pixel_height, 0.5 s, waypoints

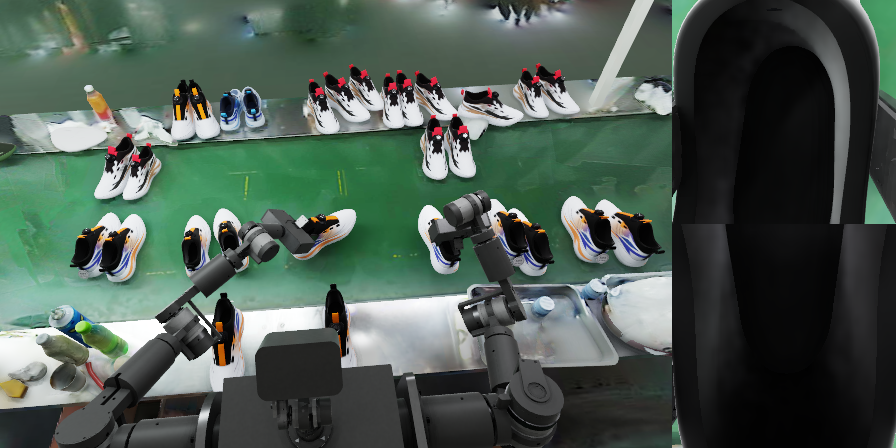R 340 1081 673, -3 97 23, -99 1 -17, 59. L -106 1089 718, 45 75 49, 67 8 -74, 59. Camera 1199, -1 83 56, 100 1 0

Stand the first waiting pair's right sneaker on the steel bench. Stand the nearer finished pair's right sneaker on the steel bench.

R436260123499407499472 L280244118499555500471
